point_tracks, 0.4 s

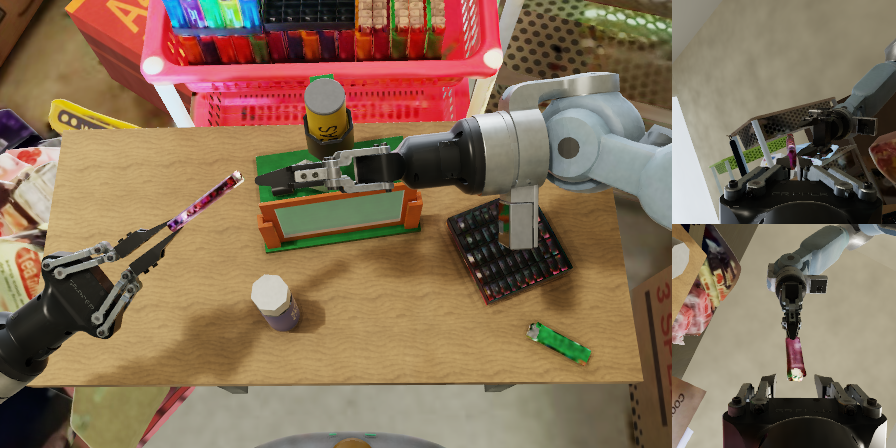R -61 -41 585, -99 11 -1, 2 11 -99, 43. L -151 4 588, 80 -59 -5, 60 80 10, 9. Camera 1364, -4 -34 -94
0: (400.2, 164.8, 0.585)
1: (272.2, 178.2, 0.616)
2: (266.4, 180.8, 0.554)
10: (68.3, 305.2, 0.594)
11: (180.6, 240.8, 0.589)
12: (160.8, 215.5, 0.586)

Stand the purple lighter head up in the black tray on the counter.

0: (378.0, 169.6, 0.585)
1: (251.1, 183.7, 0.616)
2: (242.9, 186.7, 0.552)
10: (67.9, 305.3, 0.593)
11: (176.9, 236.7, 0.588)
12: (163.3, 219.3, 0.586)
